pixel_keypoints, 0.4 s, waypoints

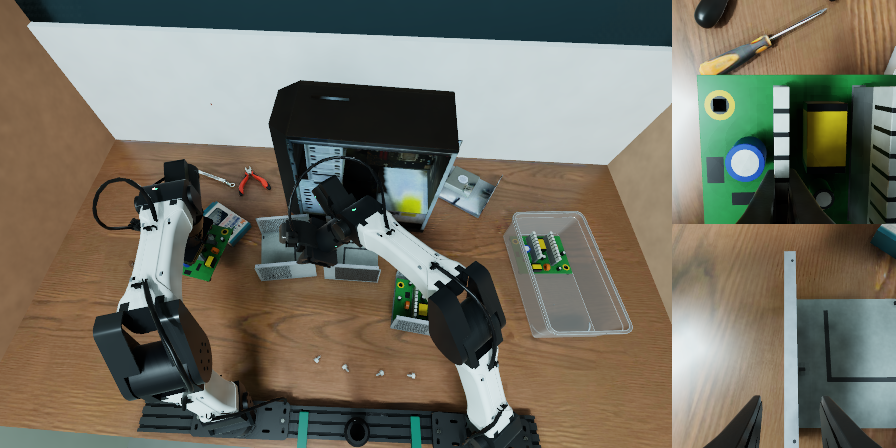R -81 74 810, -64 43 63, -9 -86 50, 28. L -326 58 767, -33 41 85, 25 -83 50, 6. Camera 870, 0 -50 -87

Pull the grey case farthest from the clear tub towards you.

R496523531467568531466536533 L352507500356533498352544502
